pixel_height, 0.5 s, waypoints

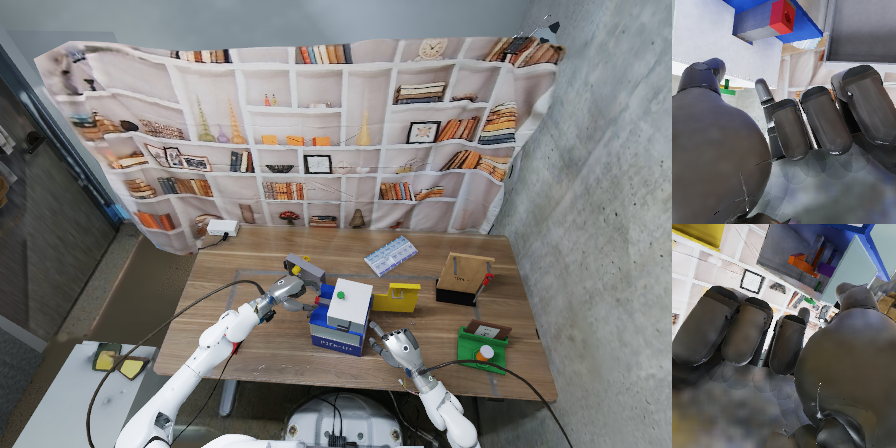R 105 1065 446, -46 55 70, 0 79 -61, 35, tips -57 -134 238, -53 -178 238, -21 -135 138, -1 -137 134, 13 -143 127. L -79 1058 559, 69 72 -2, 15 -12 98, 34, tips -65 144 218, -65 187 218, -33 154 123, -15 157 118, 1 164 112. Camera 1343, -1 77 64, 100 1 0

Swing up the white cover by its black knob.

R343331278511494509502t500500500i500500500 L316300285500500500502t500500500i500500500
